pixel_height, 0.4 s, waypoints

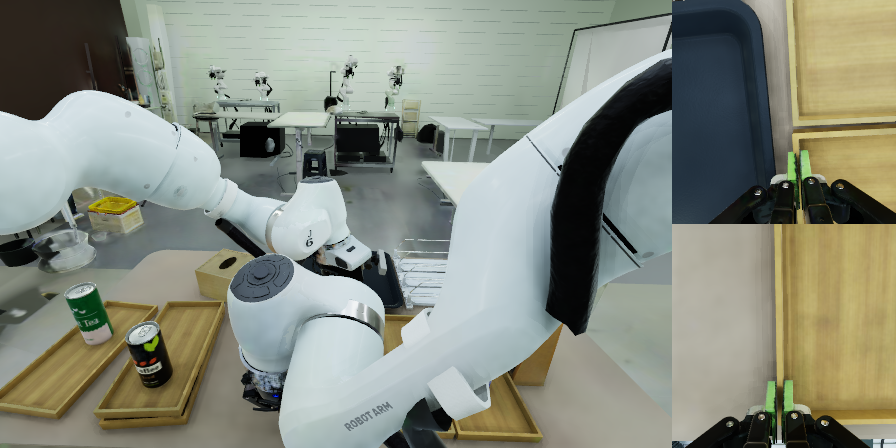R -70 533 339, 1 98 21, 100 0 -2, 6. L 40 534 587, 21 98 -1, -2 0 -100, 6. Camera 558, 1 44 90, 100 -2 0

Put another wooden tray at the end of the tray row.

R290410023500500500494 L348312024500500501494
